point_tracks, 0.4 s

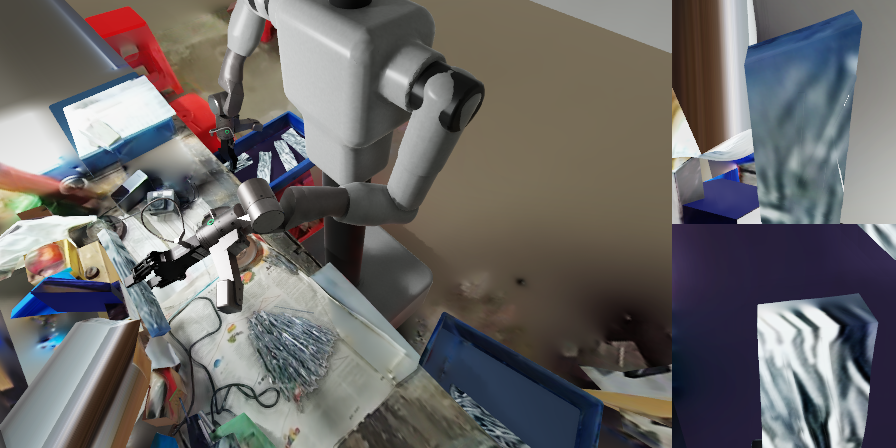R -396 -208 1376, -16 70 70, 67 59 -45, 38. L -353 107 671, -85 53 -1, -24 -41 -88, 32. Camera 892, 0 -60 -80
0: (227.1, 139.7, 1.293)
1: (224.4, 163.5, 1.389)
2: (233.0, 171.8, 1.363)
10: (196.8, 248.3, 0.672)
11: (129.5, 279.6, 0.649)
12: (149.9, 287.3, 0.694)

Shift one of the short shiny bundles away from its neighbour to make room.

0: (226.8, 139.8, 1.292)
1: (226.8, 166.3, 1.380)
2: (229.7, 169.2, 1.371)
10: (195.4, 246.2, 0.669)
11: (133.6, 279.6, 0.658)
12: (141.4, 282.7, 0.676)
